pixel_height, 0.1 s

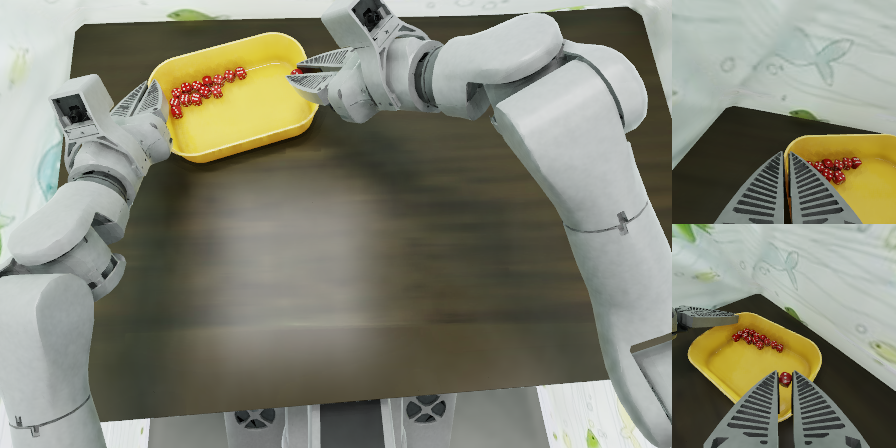R -36 539 362, -60 67 44, 60 1 80, 17. L -263 586 365, -6 52 85, 97 -15 16, 5. Camera 640, 3 97 26, 100 -3 0

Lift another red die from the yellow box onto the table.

R345087090500500499484 L151090053500500500496
